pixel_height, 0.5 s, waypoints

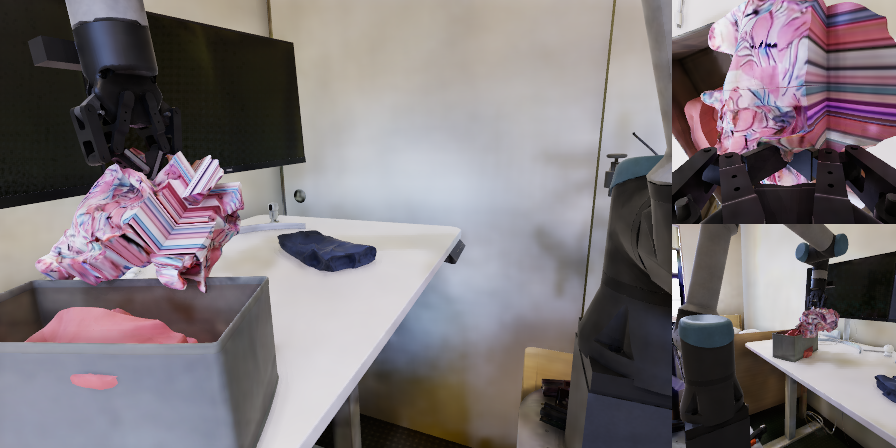R -224 36 459, 9 99 -4, 42 -1 91, 0. Camera 284, -1 23 97, 100 5 0

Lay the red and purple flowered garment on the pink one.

R125177247499497499499
